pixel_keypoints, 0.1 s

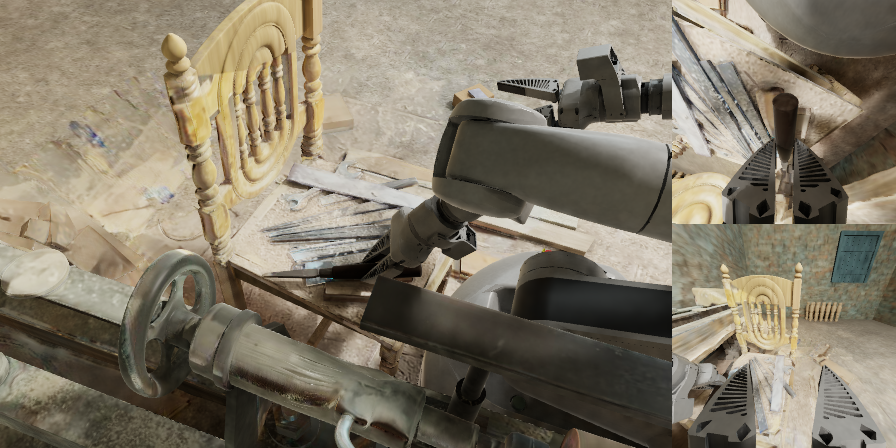R 290 -214 1085, -86 -3 50, 37 -72 59, 119. L 64 86 1130, -50 45 74, -7 83 -56, 31. Camera 981, 0 -64 -77

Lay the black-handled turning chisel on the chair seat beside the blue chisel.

L570528503533575511533562496
